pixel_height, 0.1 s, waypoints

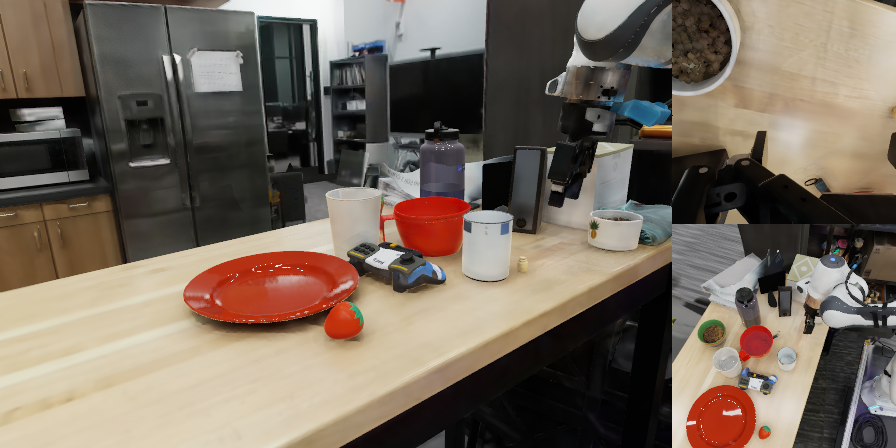R 371 195 731, -13 99 4, -66 -6 -75, 87. Camera 288, -1 28 96, 100 5 0

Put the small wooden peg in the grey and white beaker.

R564197104500500500496
